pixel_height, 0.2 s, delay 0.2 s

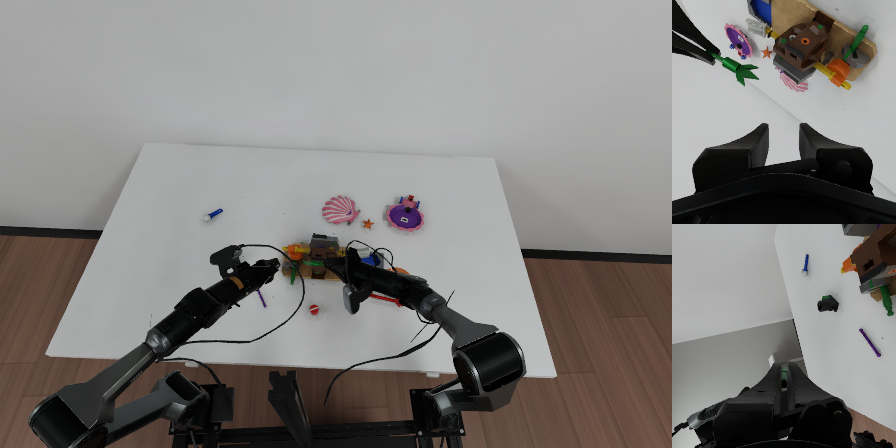R 5 822 451, -86 25 45, 16 96 -24, 4. L -138 793 428, 45 54 71, -77 64 0, 25. Camera 1053, 2 82 57, 100 -3 0

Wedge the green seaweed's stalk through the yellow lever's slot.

R329263230499501500496 L286264270433456444501
